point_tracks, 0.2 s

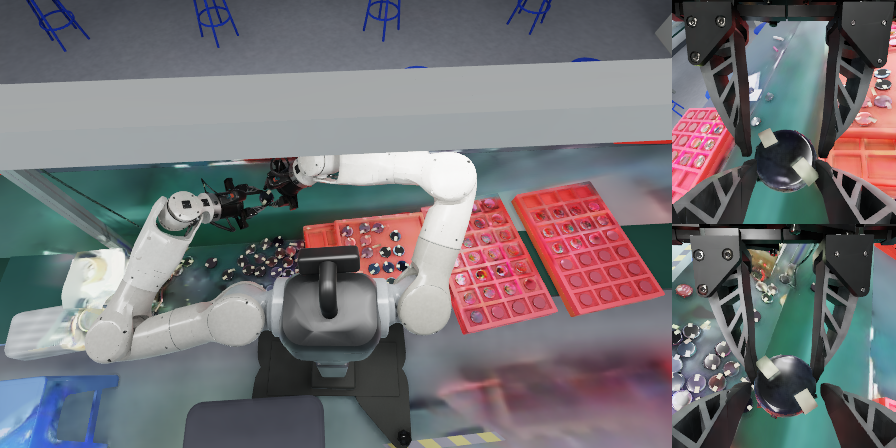R -196 -83 1031, -66 32 68, -34 -93 10, 52. L -223 -74 1029, 67 -16 73, 34 93 -10, 38. Camera 1253, 0 -46 -89
0: (293.7, 180.0, 0.949)
1: (274.4, 207.3, 1.027)
2: (266.7, 185.1, 1.034)
10: (225.4, 204.0, 0.942)
11: (264.6, 208.2, 1.026)
12: (258.4, 190.2, 1.032)

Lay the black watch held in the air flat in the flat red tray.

0: (293.7, 179.8, 0.948)
1: (272.2, 200.9, 1.028)
2: (268.8, 191.0, 1.032)
10: (225.5, 204.1, 0.942)
11: (262.7, 202.2, 1.028)
12: (260.5, 196.0, 1.030)
